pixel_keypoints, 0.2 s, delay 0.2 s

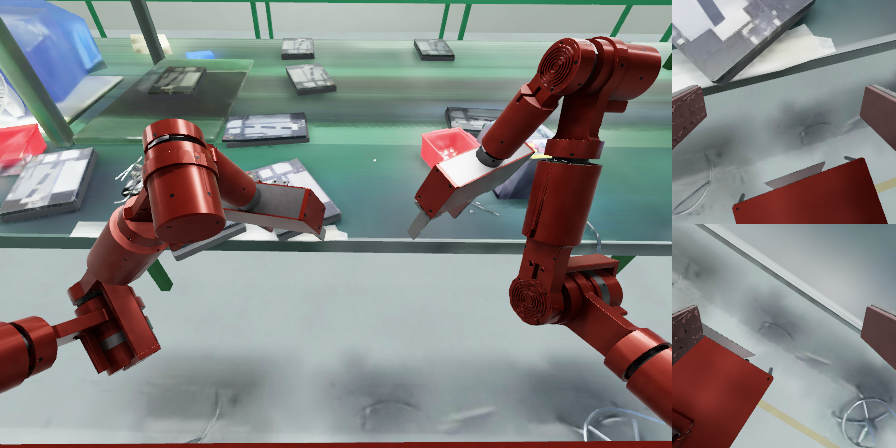R 178 -6 576, -16 50 85, 85 -37 38, 94. L -73 10 570, 24 27 93, 95 14 -28, 94. Base. Head 0 45. Camera 504, 0 -71 -71

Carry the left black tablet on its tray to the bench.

R626414503570495506617465499 L429462509490499506432491508 B500500500 E500499
